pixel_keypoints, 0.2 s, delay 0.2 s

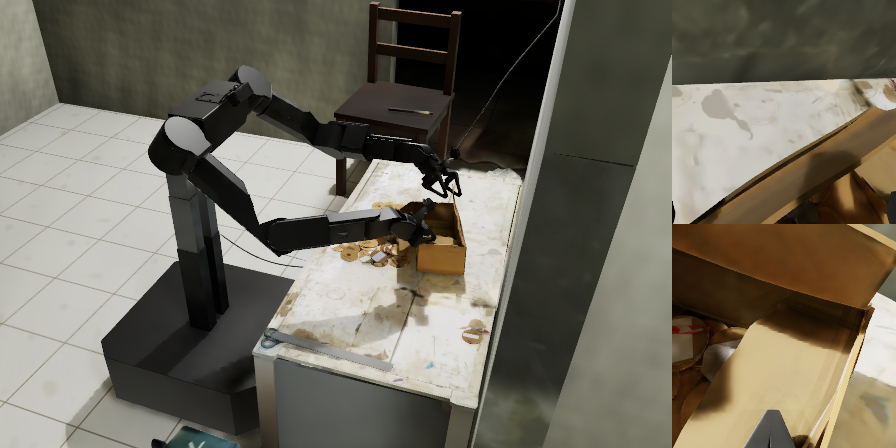R 288 42 1878, 78 30 55, 34 53 -78, 0. L 365 -95 1990, 54 79 -31, -58 8 -81, 99. Camera 1210, 0 -83 -56

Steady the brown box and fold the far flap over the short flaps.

R565513504591529505594535505 L579417487591469492608460497
